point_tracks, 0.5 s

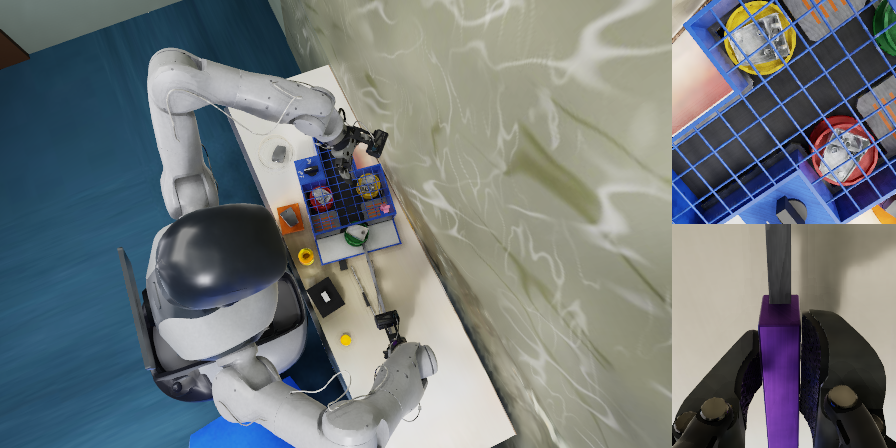R 183 379 1249, -5 12 99, 96 -27 8, 17. L 64 -173 1167, 47 38 80, -34 91 -24, 120. Camera 1360, 1 -25 -97
0: (403.9, 354.8, 1.130)
1: (389.8, 348.9, 1.248)
2: (401.3, 345.4, 1.251)
10: (339.0, 140.9, 1.072)
11: (350.4, 185.2, 1.151)
12: (366.1, 142.7, 1.184)

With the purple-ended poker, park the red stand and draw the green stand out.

0: (405.8, 361.2, 1.126)
1: (394.2, 353.8, 1.244)
2: (400.4, 352.0, 1.246)
10: (339.0, 141.0, 1.072)
11: (350.4, 185.4, 1.151)
12: (366.1, 142.7, 1.184)
